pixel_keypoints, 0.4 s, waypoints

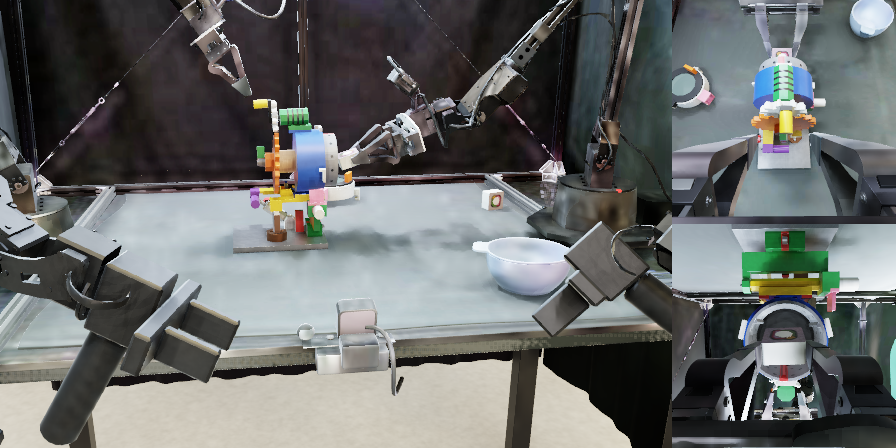R 42 -120 1120, -94 34 -3, 14 29 -95, 36. L -148 -221 1059, 58 75 31, 13 29 -95, 44. Camera 369, 0 -95 -30

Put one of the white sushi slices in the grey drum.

R573369498506403483509406513 L362205500410301498410295502
